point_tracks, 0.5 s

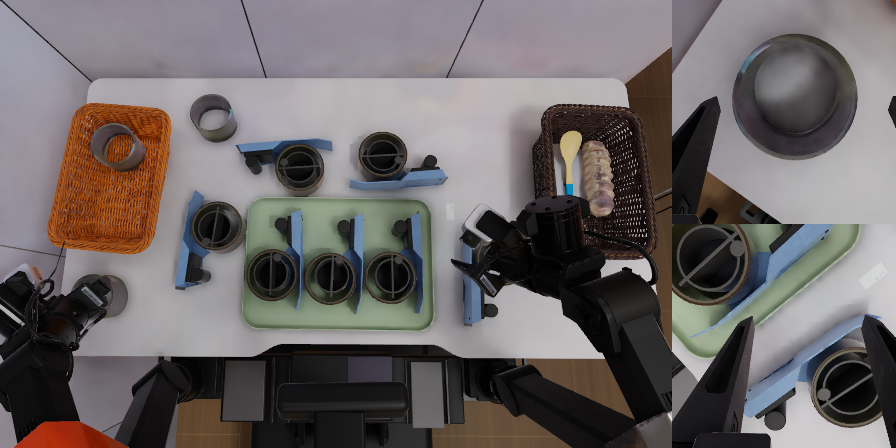R 211 39 666, -40 -15 91, 64 -75 15, 57. L -454 130 744, -30 -20 93, 78 -62 12, 94. Camera 847, -1 -20 -98
0: (528.6, 266.5, 0.558)
1: (453.2, 266.7, 0.660)
2: (481.7, 230.0, 0.672)
10: (60.8, 324.9, 0.632)
11: (109.2, 276.5, 0.750)
12: (55.2, 316.7, 0.737)

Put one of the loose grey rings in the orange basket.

0: (529.4, 266.9, 0.556)
1: (453.2, 266.7, 0.659)
2: (482.3, 229.3, 0.670)
10: (62.6, 324.4, 0.640)
11: (109.6, 276.3, 0.758)
12: (56.3, 316.6, 0.745)
